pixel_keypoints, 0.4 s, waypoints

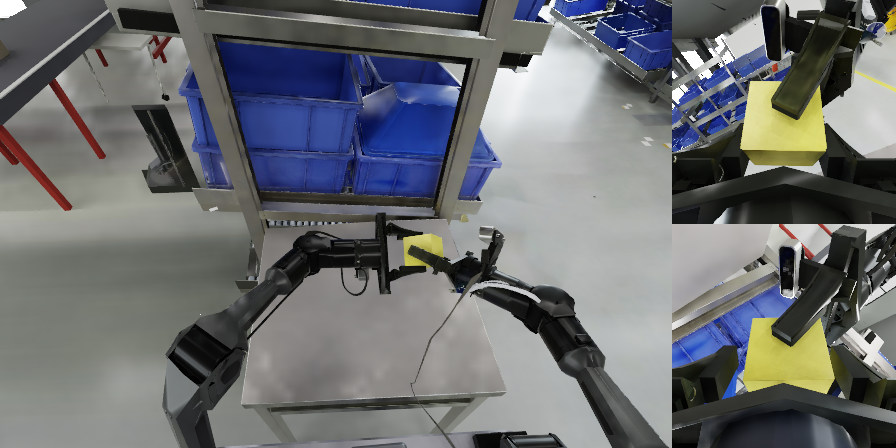R 180 63 668, -71 -34 62, -59 -20 -78, 84. L 165 57 673, 100 -1 6, 3 97 -25, 55. Camera 814, -3 -67 -74

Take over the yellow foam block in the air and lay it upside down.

R645582501594545481580539525 L522544501582566503579519498
